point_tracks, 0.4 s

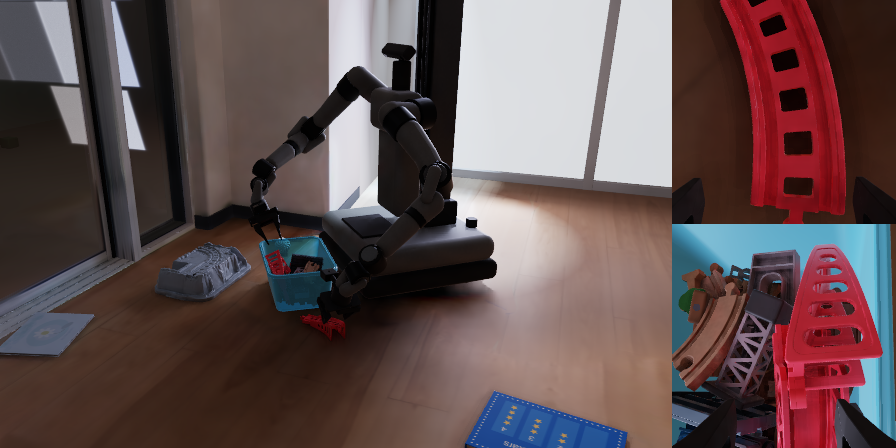R -205 50 1950, 42 88 -23, -91 40 -13, 41. L -4 270 1701, -19 70 68, 91 -13 39, 63. Base. Camera 908, 0 -94 -34
0: (259.5, 207.4, 1.978)
1: (282.3, 235.2, 1.954)
2: (265.2, 242.8, 1.946)
10: (342.9, 291.6, 1.619)
11: (347.6, 315.0, 1.717)
12: (321.2, 320.6, 1.685)
base: (0.000, 0.000, 0.000)

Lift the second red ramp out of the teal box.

0: (259.5, 207.4, 1.978)
1: (282.3, 235.2, 1.954)
2: (265.3, 242.8, 1.946)
10: (345.4, 273.6, 1.596)
11: (350.7, 298.1, 1.694)
12: (323.9, 303.8, 1.662)
base: (0.000, 0.000, -0.001)
